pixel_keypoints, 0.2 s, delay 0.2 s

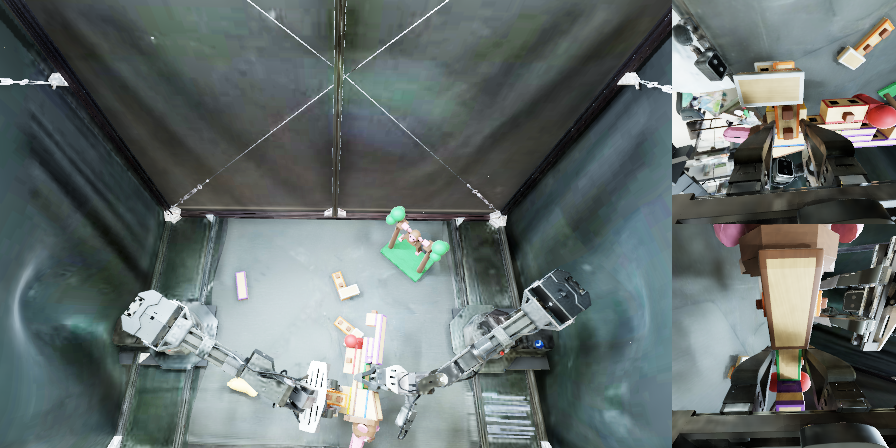R 66 403 998, -87 22 44, -49 -40 -78, 31. L 4 440 962, 49 40 78, 16 -91 37, 30. Camera 1241, 2 -45 -89

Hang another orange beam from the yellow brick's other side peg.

R569727499527730487524729511 L476757502502753497501766509
